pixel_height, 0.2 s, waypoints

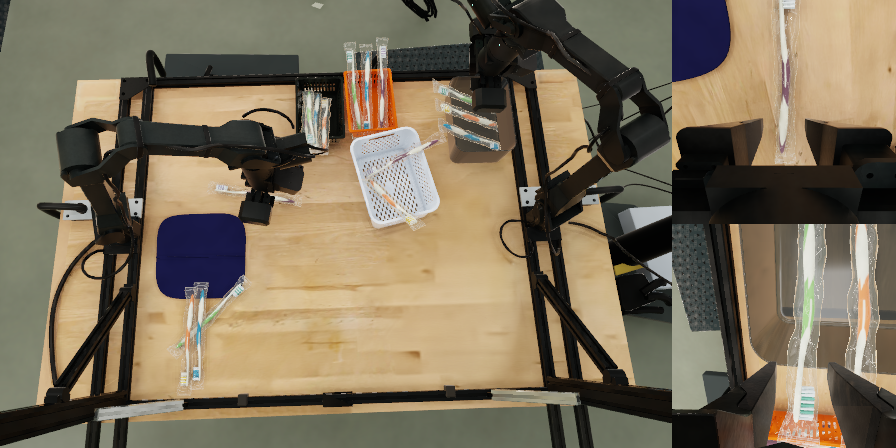R 288 881 555, -9 98 15, 1 15 -99, 27. L -152 976 341, 0 100 0, 16 0 99, 39. Camera 1027, 0 96 26, 100 0 0

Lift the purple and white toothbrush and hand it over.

R473080145500500500499 L267191051500500500501
